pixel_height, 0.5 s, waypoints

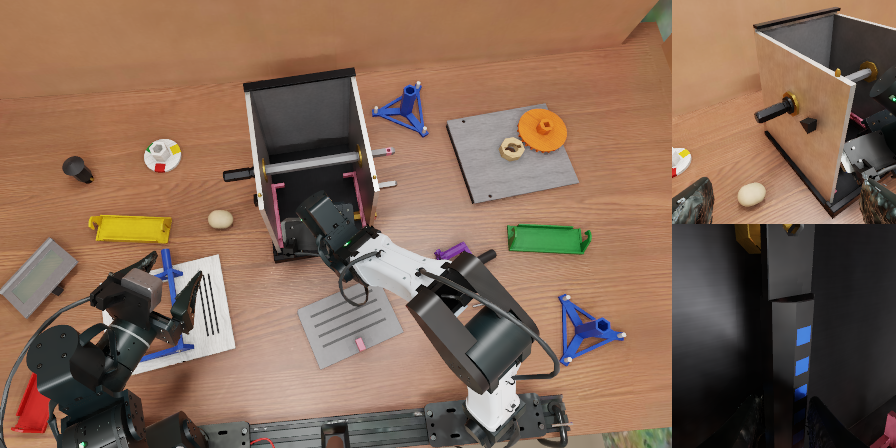R -19 914 333, -15 81 57, -9 -58 81, 18. L -235 675 174, 37 24 90, 92 4 -39, 69. Camera 947, -1 94 34, 100 1 0

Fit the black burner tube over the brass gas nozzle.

R333220029503502487482 L174269272500500500501
